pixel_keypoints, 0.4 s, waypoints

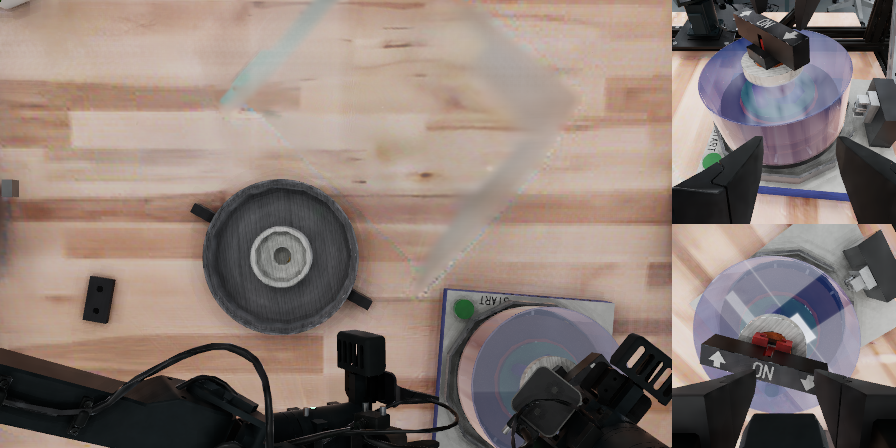R 214 176 671, 0 -1 100, -63 78 0, 40. L 86 188 691, 87 -1 50, 0 100 0, 38. Camera 856, 0 0 -100

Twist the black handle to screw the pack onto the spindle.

R783849501710752500750816502 L479822500589843500589745500
